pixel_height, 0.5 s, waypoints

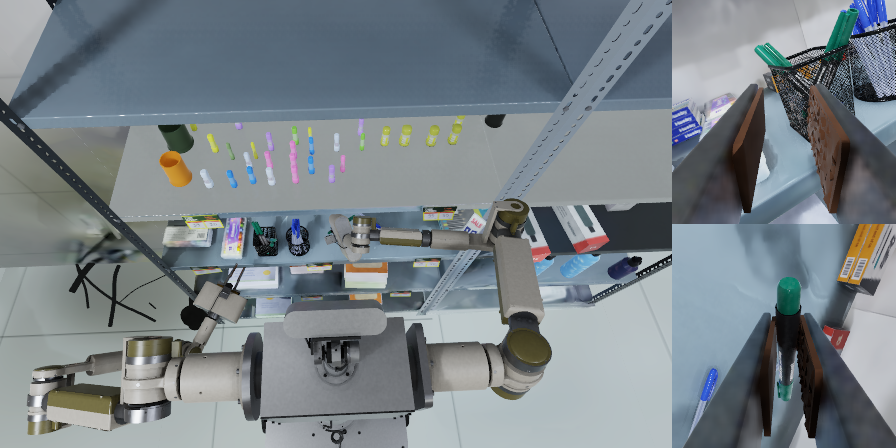R 0 1222 626, -23 77 59, -37 -63 68, 10. L -331 1268 496, 36 1 93, 89 30 -35, 21. Camera 1361, 0 88 47, 100 0 0

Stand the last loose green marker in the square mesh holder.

R300213202494528581490 L240269094499500500501
